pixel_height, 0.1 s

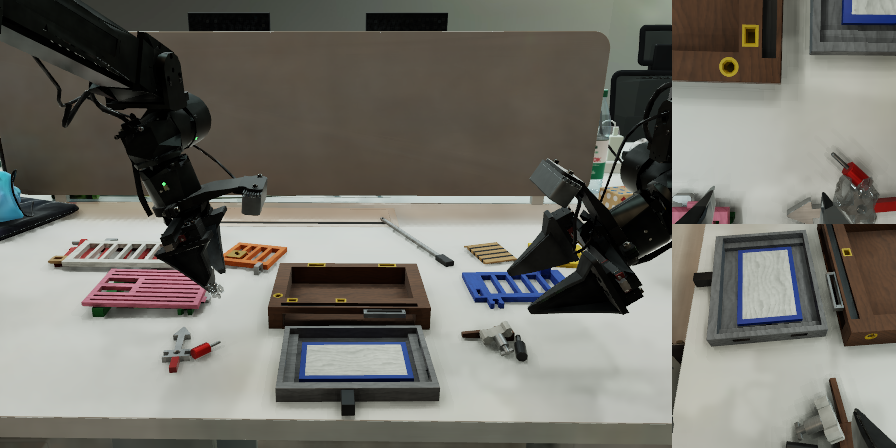R 198 248 529, -82 57 6, 8 1 100, 90. L -146 272 616, 33 94 1, 0 1 -100, 52. Camera 343, 0 32 95, 100 0 0

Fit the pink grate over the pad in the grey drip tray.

R529287095 L189266075501501498492
